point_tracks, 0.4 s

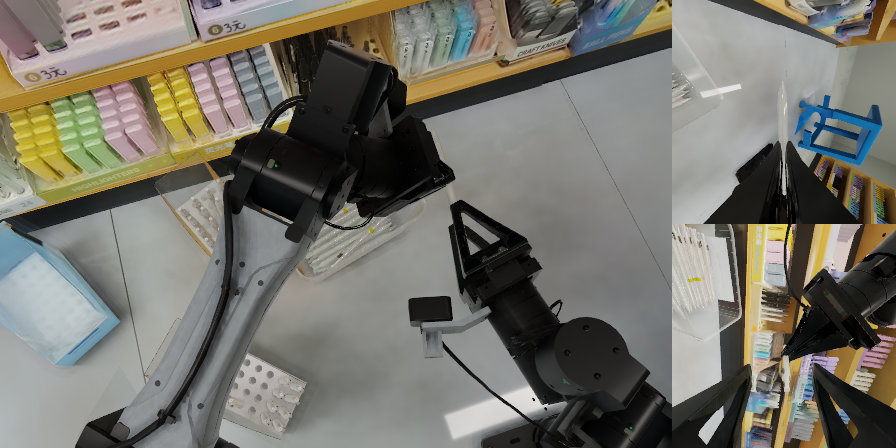R 134 1 568, -44 -81 38, -18 -33 -93, 65. L 115 -53 577, 76 2 65, 60 -39 -69, 7. Camera 792, 0 -31 -95
0: (525.0, 323.9, 0.523)
1: (459.0, 237.5, 0.607)
2: (462.4, 211.4, 0.528)
10: (360.8, 166.0, 0.499)
11: (450.1, 170.0, 0.568)
12: (431.5, 181.5, 0.587)

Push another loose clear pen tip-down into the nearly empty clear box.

0: (524.9, 323.9, 0.523)
1: (459.1, 237.5, 0.607)
2: (462.4, 211.4, 0.528)
10: (360.4, 166.6, 0.502)
11: (446.2, 172.9, 0.574)
12: (432.7, 181.2, 0.588)
